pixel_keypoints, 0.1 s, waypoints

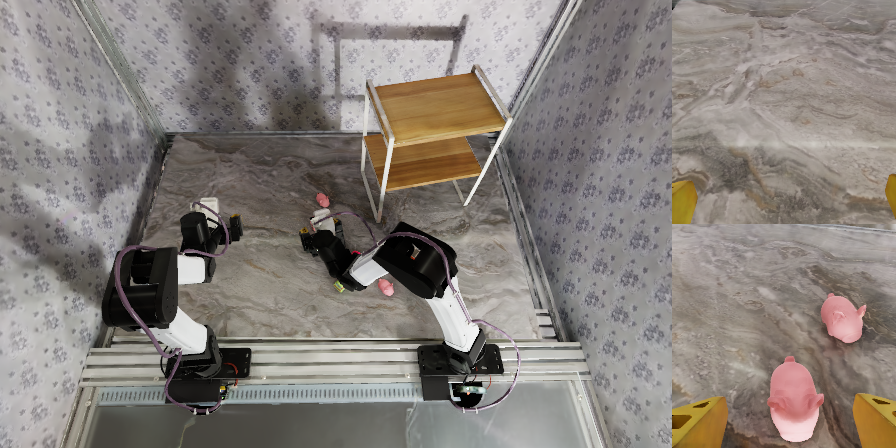R -52 9 1062, -33 -55 77, 93 -31 18, 64. L -335 -14 1041, -6 -51 86, 100 -5 4, 93. Camera 959, 0 -51 -86

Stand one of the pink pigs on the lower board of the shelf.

R494540521467510520495497520 L372527500
